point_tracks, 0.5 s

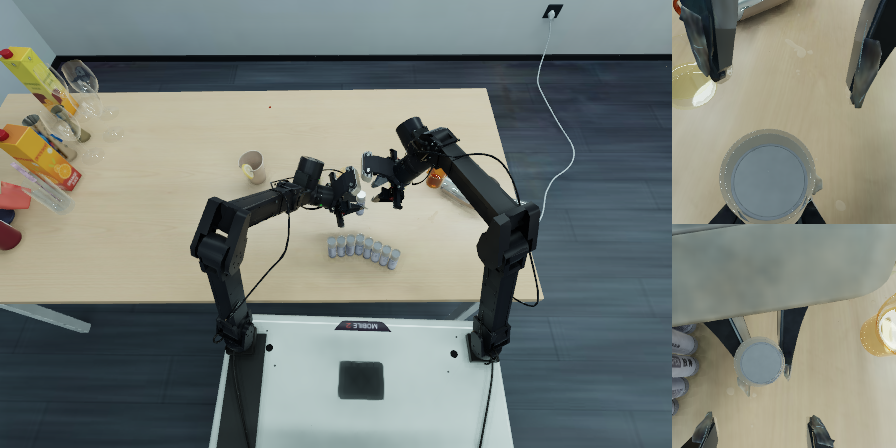R 106 -84 948, -55 39 74, 3 -87 49, 46. L 66 -56 998, 86 13 49, 14 87 -48, 23. Camera 957, -1 -47 -88
0: (408.1, 169.3, 0.860)
1: (376.4, 202.8, 0.932)
2: (375.8, 182.1, 0.964)
10: (321.6, 196.6, 0.939)
11: (361.1, 210.4, 0.988)
12: (358.4, 197.4, 1.009)

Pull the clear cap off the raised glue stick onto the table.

0: (392.9, 171.7, 0.870)
1: (362.7, 203.7, 0.944)
2: (362.6, 184.8, 0.973)
10: (321.5, 196.6, 0.940)
11: (360.4, 206.9, 0.993)
12: (359.1, 200.7, 1.003)
